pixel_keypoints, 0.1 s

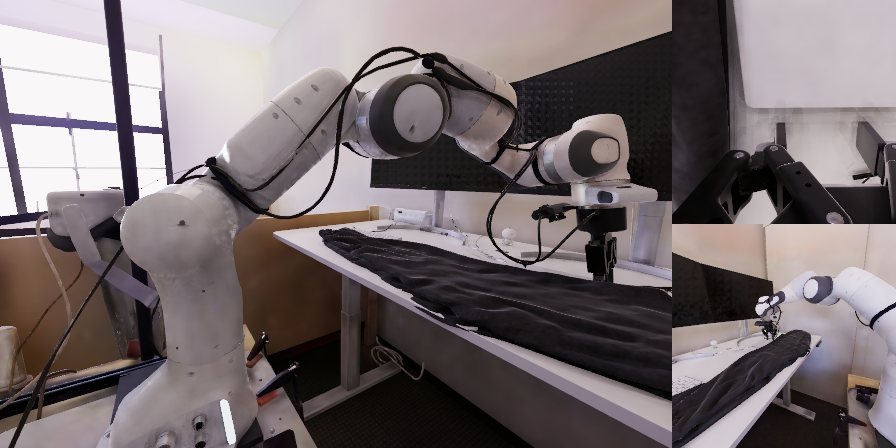R 565 128 571, 8 100 5, 80 -10 59, 55. Camera 242, 0 -99 -17

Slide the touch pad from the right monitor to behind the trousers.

R765511499764602499771587507
